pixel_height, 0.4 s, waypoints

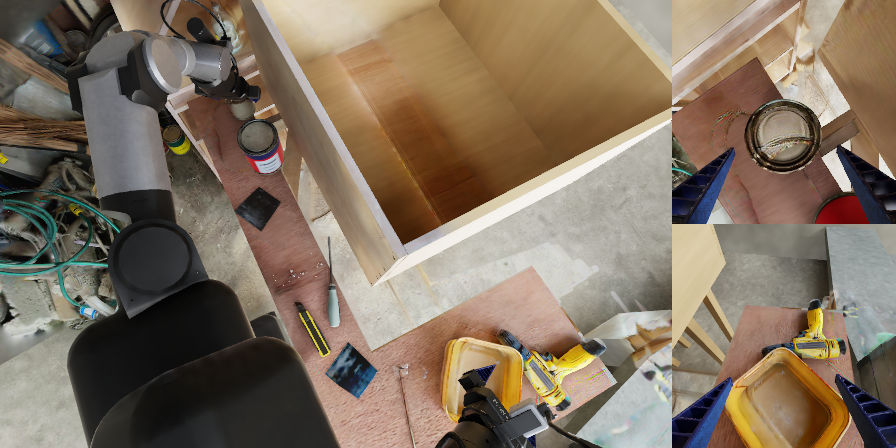R 337 776 -104, 68 57 46, 57 -2 -82, 103. L -282 906 643, 4 93 37, 100 -1 -8, 103. Camera 985, 0 96 29, 100 0 0

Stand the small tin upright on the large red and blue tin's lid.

L239101045501500501500
